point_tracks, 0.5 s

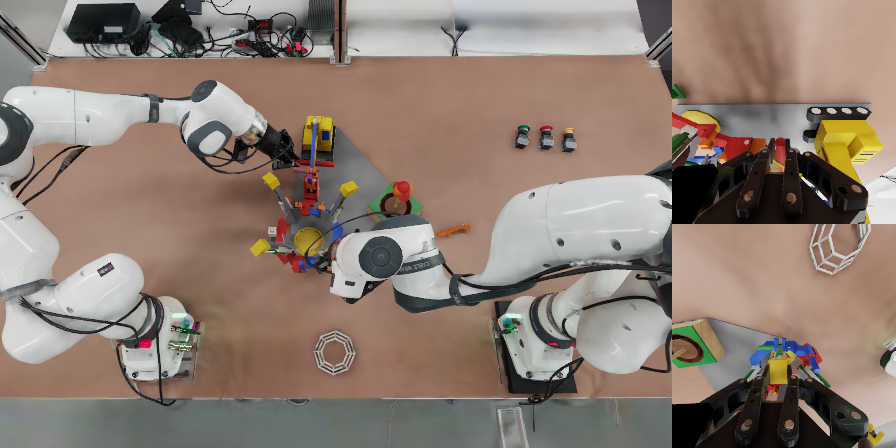R -13 74 901, -24 6 97, -81 53 -24, 26. L -123 -194 1076, 51 33 80, 7 -94 34, 16. Camera 1058, 0 -34 -94
0: (343.2, 253.6, 0.785)
1: (338.2, 247.6, 0.907)
2: (323.6, 257.5, 0.896)
10: (270.6, 141.0, 0.981)
11: (296.8, 156.1, 1.082)
12: (295.5, 166.4, 1.070)

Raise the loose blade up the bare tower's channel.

0: (344.9, 253.6, 0.768)
1: (335.5, 250.2, 0.887)
2: (329.1, 254.6, 0.882)
10: (269.9, 145.1, 0.997)
11: (295.0, 162.5, 1.096)
12: (294.2, 168.2, 1.089)
